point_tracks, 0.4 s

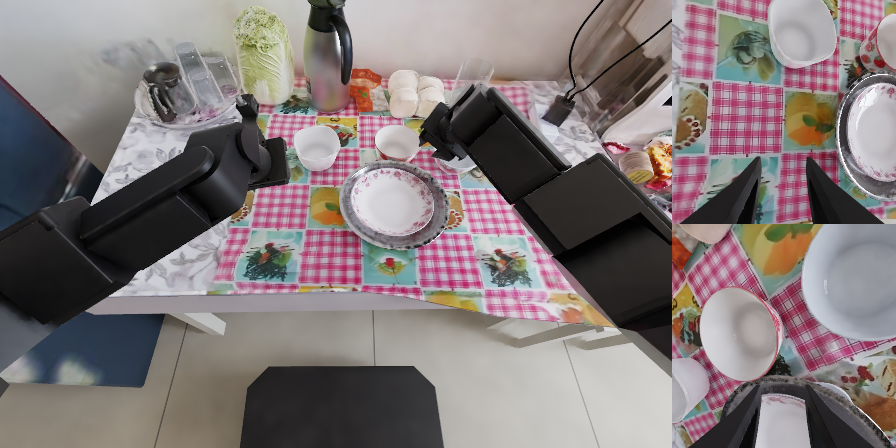R 203 -166 648, -18 12 98, 78 62 7, 33. L -106 -92 545, 22 1 98, 97 -13 -22, 34. Base. Camera 591, 1 -50 -87
0: (461.9, 122.7, 0.531)
1: (420.0, 139.7, 0.647)
2: (438.6, 155.3, 0.650)
10: (243.8, 158.7, 0.428)
11: (291.9, 171.2, 0.539)
12: (264.6, 176.1, 0.551)
base: (0.000, 0.000, 0.000)

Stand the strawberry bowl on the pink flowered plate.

0: (457.6, 116.8, 0.544)
1: (419.0, 136.4, 0.661)
2: (438.3, 150.8, 0.663)
10: (243.9, 158.8, 0.428)
11: (292.0, 171.2, 0.539)
12: (264.6, 176.2, 0.551)
